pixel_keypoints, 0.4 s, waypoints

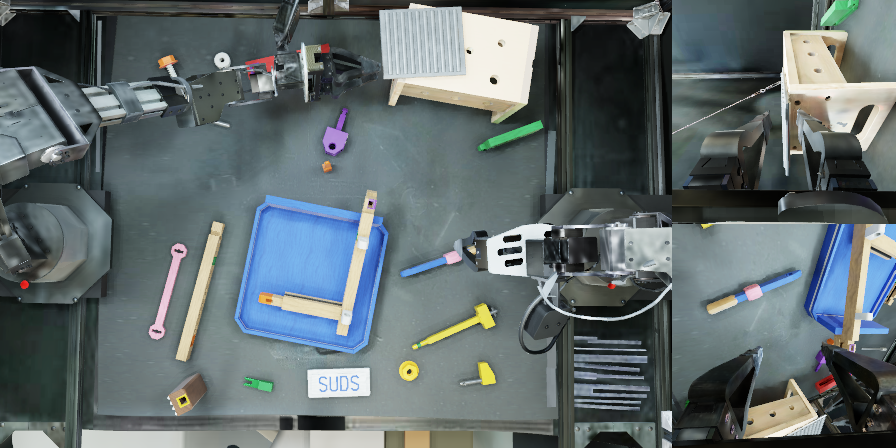R 208 29 703, -41 4 91, -91 5 -41, 60. L 56 -236 735, 99 -16 6, -5 4 100, 23. Camera 859, 2 -5 -100

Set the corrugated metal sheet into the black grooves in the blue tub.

R705529501661526501618532502 L468286507542278507546262508
